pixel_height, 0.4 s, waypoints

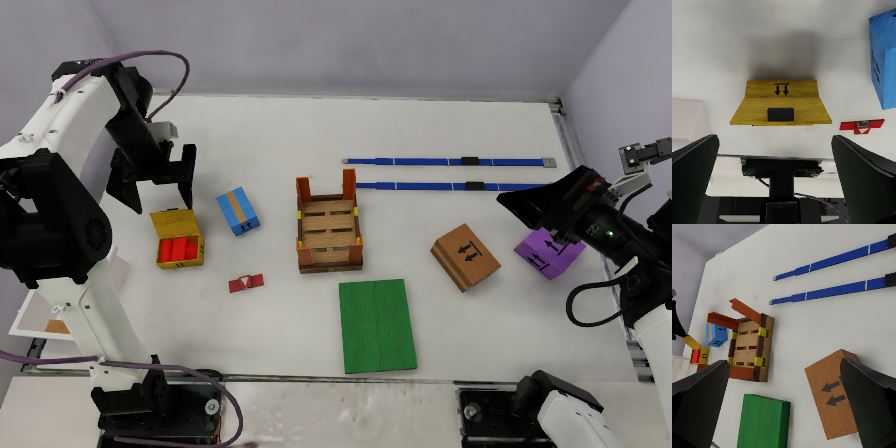R 295 490 286, -45 29 84, 74 65 17, 91. L -343 599 355, 1 99 -12, 99 0 11, 92. Camera 706, -1 89 45, 100 1 0

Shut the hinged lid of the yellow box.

R522203215500500500501 L174215071485499499501
